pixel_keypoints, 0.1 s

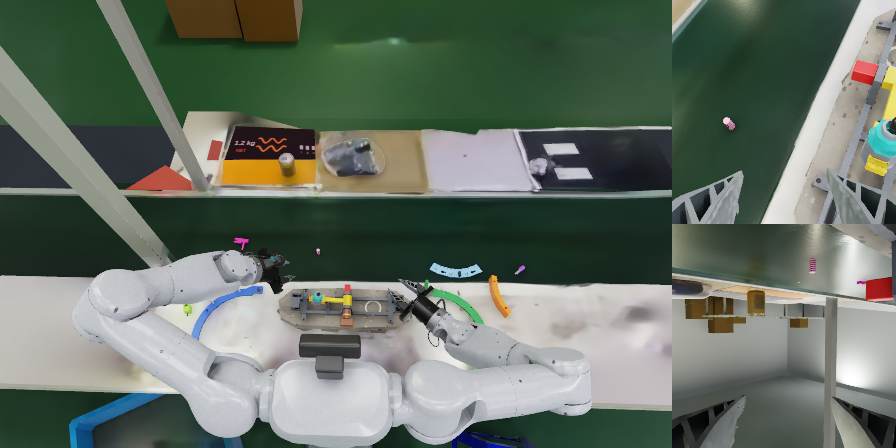R 187 194 1239, -68 -52 52, -73 59 -36, 45. L -147 145 1224, 55 7 83, 42 84 -35, 45. Camera 1317, -2 -53 -85

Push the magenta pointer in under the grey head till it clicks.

R590629500567582501551603499 L423567499455580500445548501
